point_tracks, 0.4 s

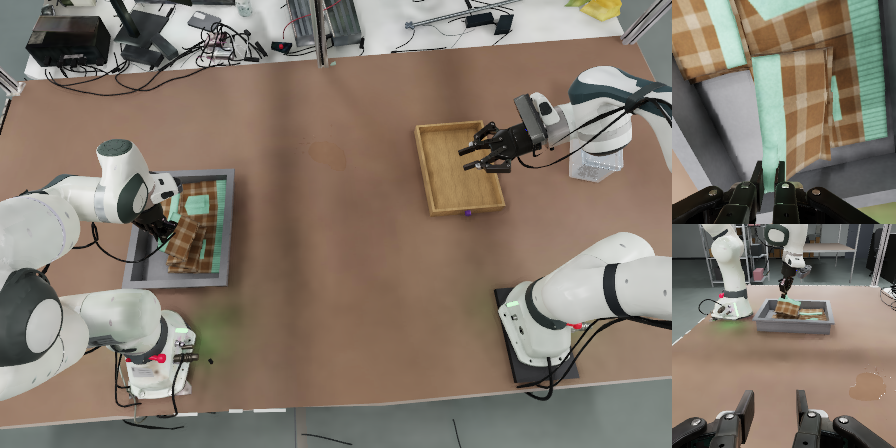R 327 -163 1026, -89 31 33, -17 -91 38, 40. L -493 37 1151, -6 57 82, 97 23 -9, 12. Camera 1201, -1 -38 -92
0: (515.9, 141.3, 0.987)
1: (469.8, 169.3, 1.015)
2: (462.8, 149.1, 1.038)
10: (147.6, 211.6, 1.053)
11: (166.3, 238.4, 1.149)
12: (155.8, 235.8, 1.152)

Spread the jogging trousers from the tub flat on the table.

0: (515.9, 141.2, 0.987)
1: (469.8, 169.2, 1.015)
2: (462.9, 149.1, 1.038)
10: (131.7, 190.2, 0.959)
11: (150.0, 221.1, 1.056)
12: (143.4, 218.3, 1.059)
